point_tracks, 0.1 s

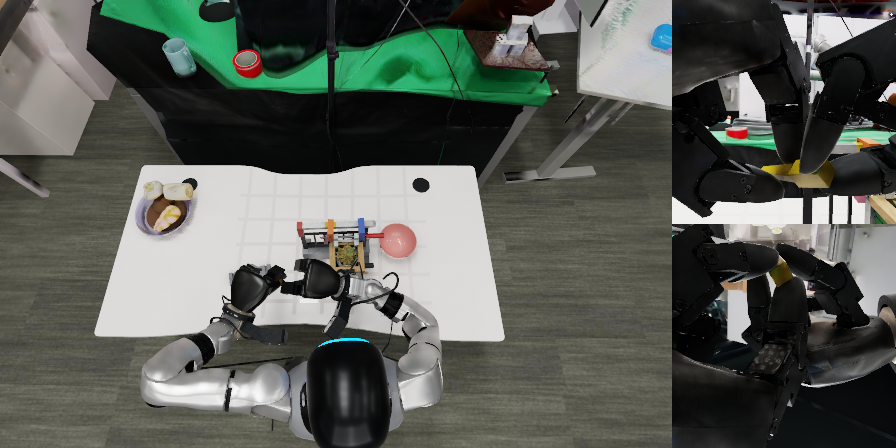R -116 150 854, -77 11 62, -63 -10 -77, 10, tips -8 80 125, 2 100 124, -44 50 62. L -137 135 870, 42 -12 90, -55 76 35, 14, tips -14 -77 124, -12 -100 123, -52 -47 58. Camera 1077, -2 -42 -91
0: (325.5, 286.6, 0.779)
1: (292.2, 286.4, 0.865)
2: (283.0, 286.8, 0.843)
3: (-0.008, 0.080, 0.125)
4: (0.002, 0.100, 0.124)
5: (-0.044, 0.050, 0.062)
10: (248.1, 293.9, 0.762)
11: (276.4, 284.3, 0.876)
12: (283.2, 274.6, 0.864)
13: (-0.014, -0.077, 0.124)
14: (-0.012, -0.100, 0.123)
15: (-0.052, -0.047, 0.058)

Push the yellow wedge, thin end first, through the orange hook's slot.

0: (325.5, 286.6, 0.779)
1: (290.7, 286.5, 0.862)
2: (284.5, 286.8, 0.846)
10: (247.9, 293.9, 0.761)
11: (275.0, 285.0, 0.877)
12: (283.2, 273.3, 0.863)
